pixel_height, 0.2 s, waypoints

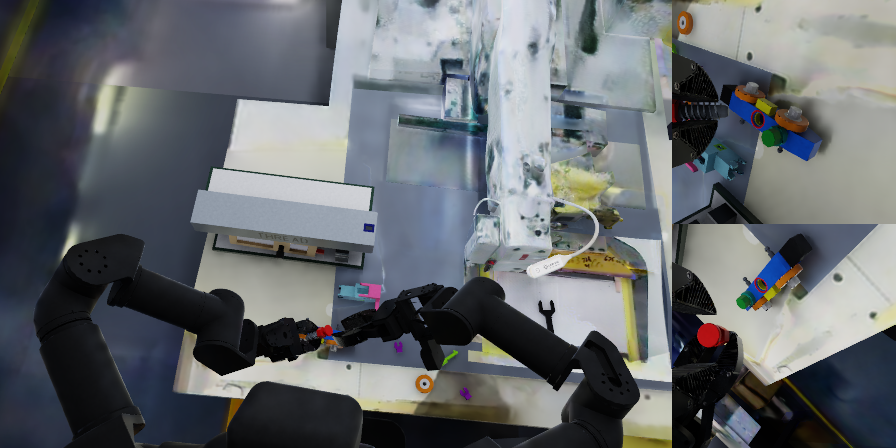R 30 1256 241, -76 64 -7, -43 -58 -69, 44. L -38 1304 240, 46 86 23, -28 -11 95, 16. Camera 1441, 1 93 37, 100 -1 0

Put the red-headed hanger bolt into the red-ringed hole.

R343331186500500500501 L314338141504510501484
